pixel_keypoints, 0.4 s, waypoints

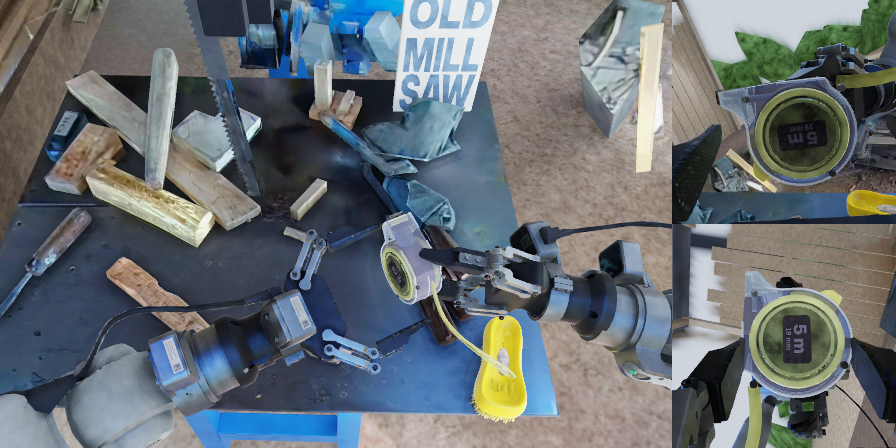R 83 45 565, -98 -20 -7, -15 44 89, 65. L 70 46 559, 90 -40 15, 43 86 -27, 100. Camera 710, 0 -59 -81

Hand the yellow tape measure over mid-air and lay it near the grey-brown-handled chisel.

R695600497589552529576575465 L463644502603651501546487504
